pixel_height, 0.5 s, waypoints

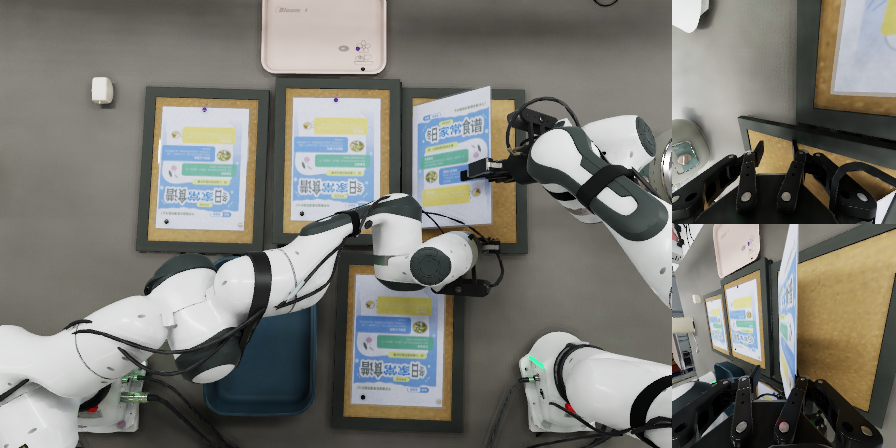R 296 1106 201, -56 82 -4, 83 56 -2, 55. L 334 1228 71, 48 86 17, -88 48 5, 50. Camera 1267, 0 100 9, 100 0 0

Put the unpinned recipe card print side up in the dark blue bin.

R475179171504503501499 L473243025500501502500
